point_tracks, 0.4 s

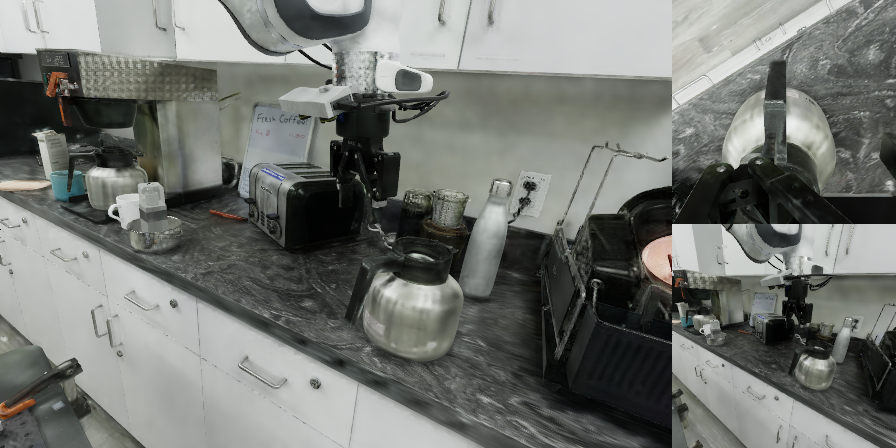R 35 -18 507, -2 93 37, -49 -33 81, 77. Camera 379, 9 -93 -35
0: (362.4, 131.8, 0.462)
1: (377.1, 222.8, 0.468)
2: (342.7, 203.6, 0.546)

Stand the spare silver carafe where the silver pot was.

0: (406.9, 145.8, 0.451)
1: (421.4, 238.7, 0.458)
2: (380.3, 216.2, 0.536)
